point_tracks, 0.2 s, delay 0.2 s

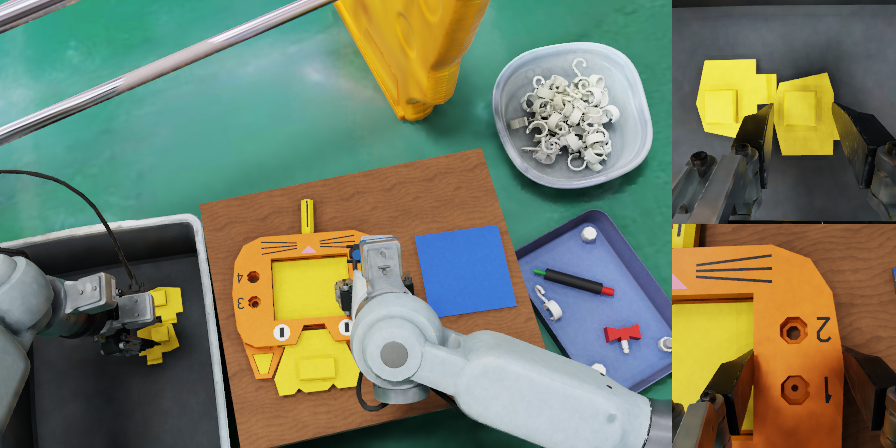R 47 78 1065, -5 -13 99, 99 -10 3, 55. L -276 163 1166, 37 26 89, 18 92 -35, 37. Camera 1193, 0 -35 -94
0: (378.6, 299.7, 0.946)
1: (343.0, 282.8, 1.063)
2: (396.5, 277.5, 1.066)
10: (103.8, 319.8, 1.059)
11: (156.2, 350.1, 1.157)
12: (152.4, 313.6, 1.176)

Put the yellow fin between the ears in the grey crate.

0: (378.7, 299.5, 0.946)
1: (348.4, 282.2, 1.064)
2: (391.5, 277.9, 1.066)
10: (102.3, 319.2, 1.052)
11: (155.2, 350.2, 1.149)
12: (151.3, 312.5, 1.170)
